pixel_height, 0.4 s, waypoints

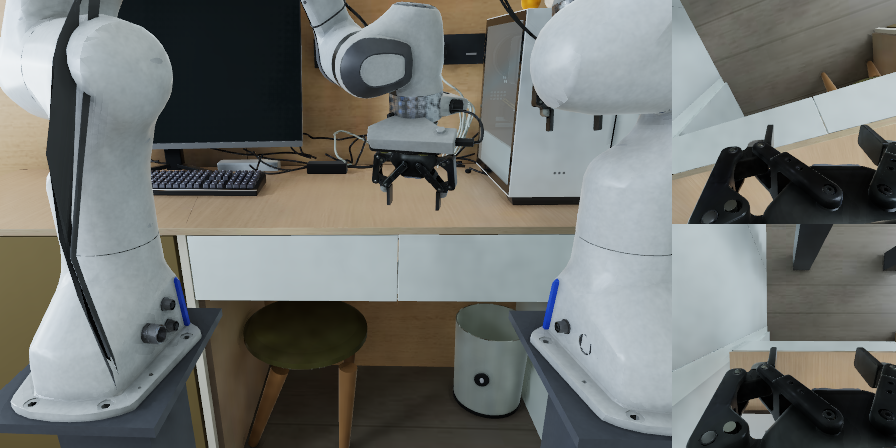R 426 146 871, -1 97 -22, -100 1 6, 80. L 137 277 851, 4 99 16, -93 -2 37, 87. Camera 348, -1 34 94, 100 3 0

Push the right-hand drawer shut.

done
